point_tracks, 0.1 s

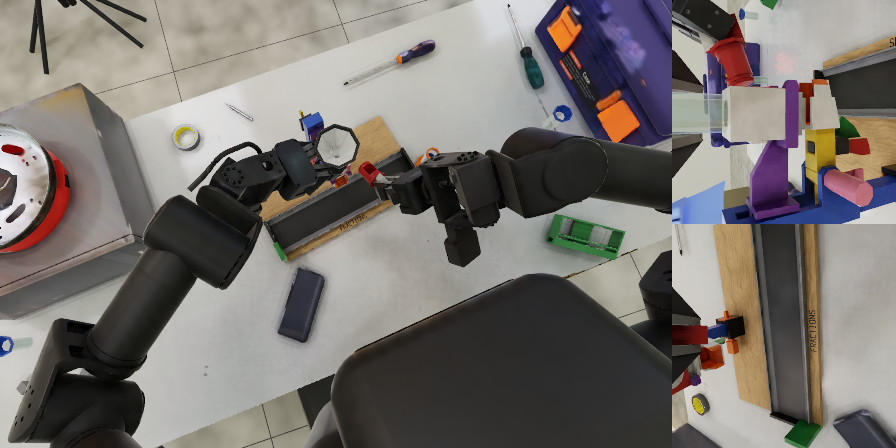R 89 -69 694, -47 -12 87, -79 49 -36, 14. L 1 -119 667, 75 -34 56, -48 -87 11, 29. Camera 893, 0 -19 -98
0: (430.6, 188.4, 0.589)
1: (392.0, 181.8, 0.700)
2: (377.9, 190.3, 0.687)
10: (279.0, 174.2, 0.599)
11: (329.9, 143.6, 0.669)
12: (343.5, 167.4, 0.664)

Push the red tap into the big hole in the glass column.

0: (418.2, 218.5, 0.594)
1: (383.0, 194.2, 0.697)
2: (373.8, 199.7, 0.693)
10: (279.1, 174.1, 0.599)
11: (334.0, 150.4, 0.667)
12: (339.6, 160.2, 0.665)
